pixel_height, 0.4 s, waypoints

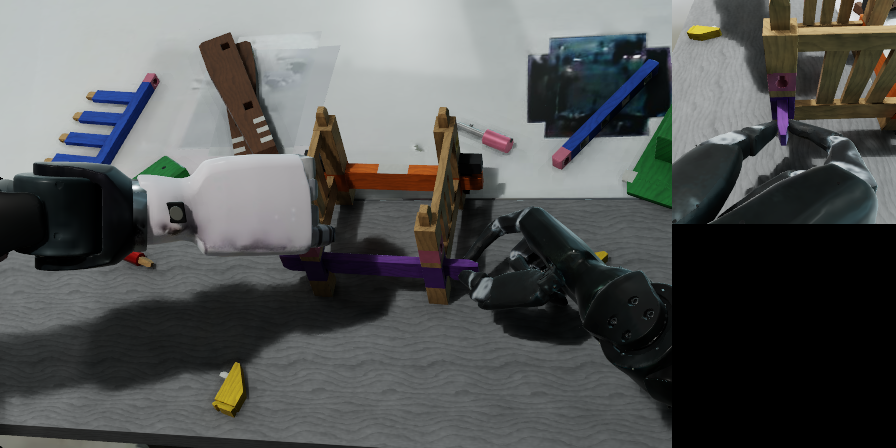R -16 673 472, -84 51 19, 23 2 97, 7, tips 3 95 171, 5 128 182, -7 91 119, -28 92 121, -46 95 119. L -152 623 497, 11 86 49, 98 0 -21, 17, tips 14 107 163, 16 150 169, 22 103 108, 41 105 108, 58 110 105. Camera 720, -15 77 62, 98 19 0

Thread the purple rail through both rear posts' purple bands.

R461268046501499500493t500500500i500500500 L302232096500500501483t500500500i500499500
